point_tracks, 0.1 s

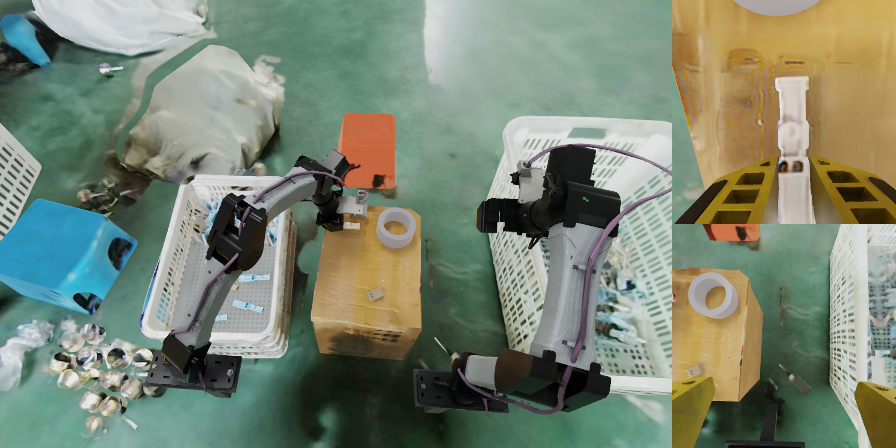R 352 -4 762, 2 8 100, 100 7 -2, 94. L 10 -1 1077, 33 51 79, -8 85 -52, 18. Camera 1252, 1 -53 -85
0: (542.0, 216.1, 0.642)
1: (482.1, 220.0, 0.763)
2: (539.3, 224.0, 0.761)
10: (324.6, 199.7, 0.982)
11: (339.1, 229.3, 1.067)
12: (340.1, 217.9, 1.087)

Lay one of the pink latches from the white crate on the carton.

0: (542.1, 216.1, 0.642)
1: (482.1, 220.0, 0.763)
2: (539.3, 224.0, 0.761)
10: (326.0, 200.8, 0.991)
11: (340.2, 225.9, 1.084)
12: (340.7, 219.9, 1.094)
